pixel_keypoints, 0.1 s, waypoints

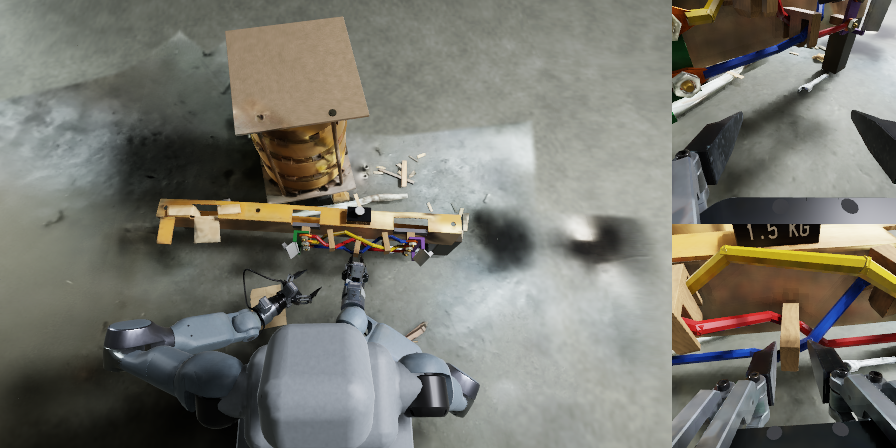R 76 119 1295, 10 -62 78, 99 11 -4, 27. L -85 207 1319, 73 -44 53, 66 67 -34, 87. Camera 1546, 1 -36 -93

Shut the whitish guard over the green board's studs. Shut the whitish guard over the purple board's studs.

R519588492515551493525552493 L452608499488599499468566501
